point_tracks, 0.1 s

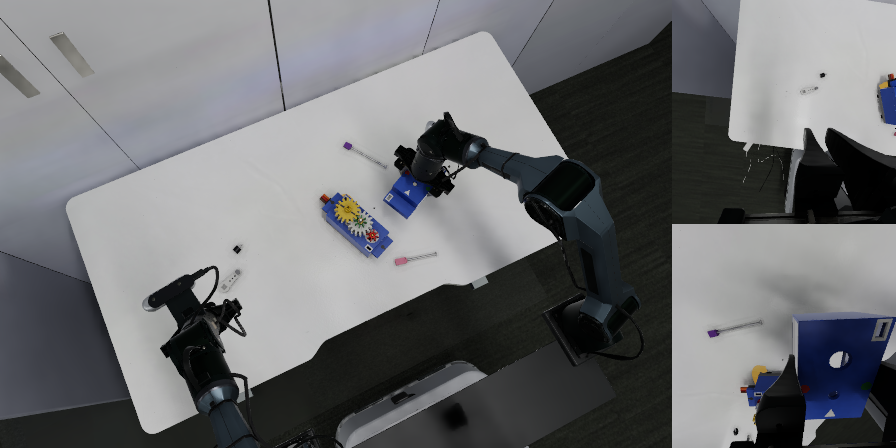R 186 -97 1175, -3 27 96, 77 62 -15, 70. L -238 172 940, -20 1 98, 83 -53 17, 20. Camera 1229, 2 -26 -96
0: (429.0, 160.5, 1.060)
1: (402.6, 169.1, 1.182)
2: (434.3, 193.2, 1.168)
10: (200.0, 332.4, 0.823)
11: (213.7, 313.2, 0.944)
12: (194.3, 325.7, 0.937)

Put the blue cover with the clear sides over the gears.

0: (418.1, 162.8, 1.032)
1: (393.9, 175.0, 1.152)
2: (423.3, 191.3, 1.144)
10: (200.0, 332.4, 0.823)
11: (213.6, 313.4, 0.944)
12: (194.6, 325.7, 0.937)
